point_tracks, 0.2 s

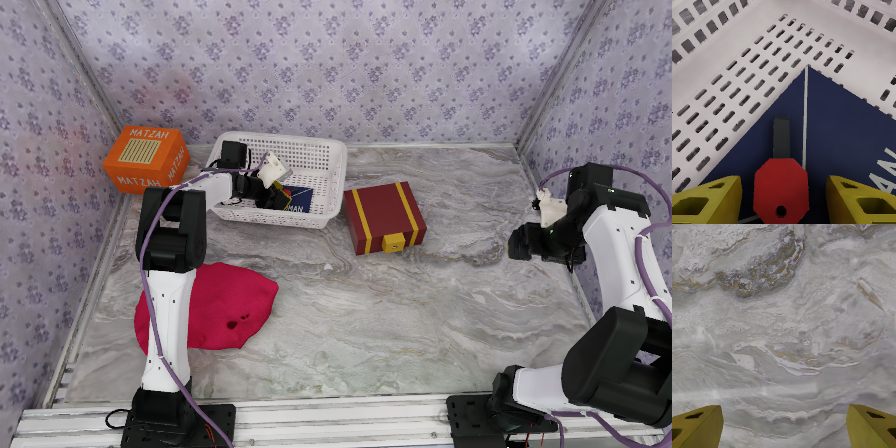R 398 62 793, 0 35 94, 99 9 -4, 60. L -142 -81 1059, 62 6 78, 53 70 -48, 40. Camera 848, 2 -57 -82
0: (566.3, 235.6, 0.680)
1: (513.6, 252.9, 0.794)
2: (553.8, 256.8, 0.791)
10: (247.6, 188.0, 0.965)
11: (288.4, 201.5, 1.045)
12: (277.9, 186.6, 1.074)

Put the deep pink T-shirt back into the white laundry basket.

0: (566.2, 235.7, 0.680)
1: (513.6, 252.9, 0.794)
2: (553.6, 256.8, 0.791)
10: (245.2, 185.5, 0.954)
11: (286.6, 199.4, 1.034)
12: (276.1, 184.6, 1.063)
